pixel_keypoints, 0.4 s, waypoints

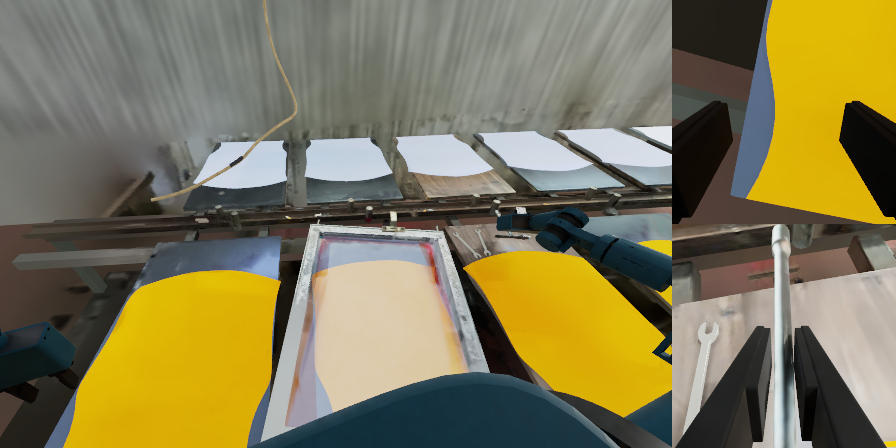R 585 10 985, 7 8 99, 99 8 -7, 12. L -542 311 552, 0 77 64, 93 -23 27, 58. Base. Head -20 40. Camera 698, 0 -77 -64

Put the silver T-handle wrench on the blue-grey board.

R628485463603492462608492469 L173698501244731502192756499 B500501504 E501500
